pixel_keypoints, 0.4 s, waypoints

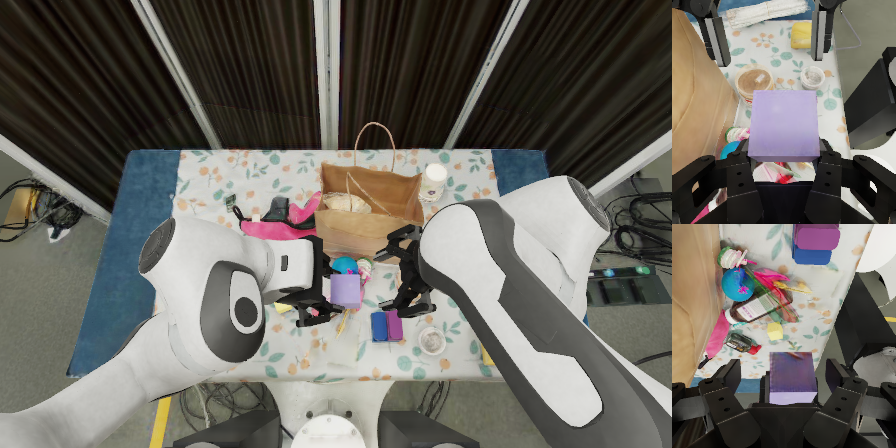R 81 98 622, -56 37 74, 7 91 -40, 75. L -1 121 644, 60 30 74, 1 92 -38, 46. Camera 872, -2 -38 -92

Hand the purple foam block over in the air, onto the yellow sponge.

R598564484542552488546629492 L459579518503622521503576515
